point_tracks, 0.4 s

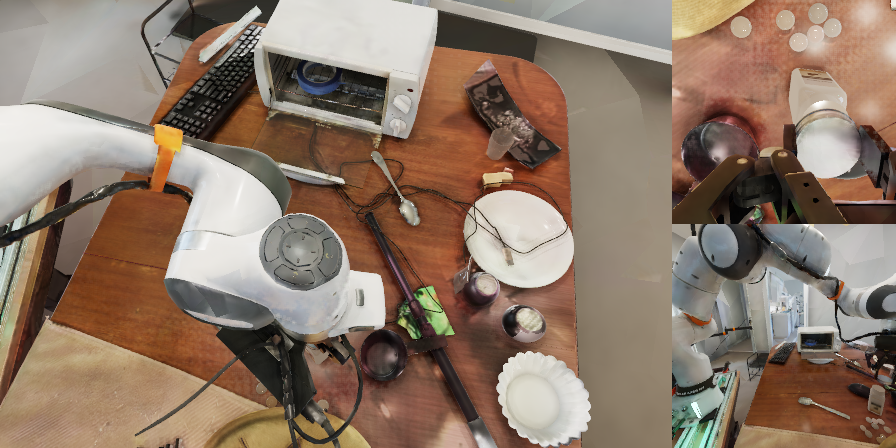R -32 174 671, -1 45 89, -72 -62 31, 44. Camera 836, 0 -45 -89
0: (312.2, 315.6, 0.564)
1: (330.1, 350.1, 0.661)
2: (301.5, 321.4, 0.681)

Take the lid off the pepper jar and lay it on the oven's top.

0: (309.2, 283.3, 0.573)
1: (319.9, 312.1, 0.677)
2: (309.7, 301.6, 0.685)
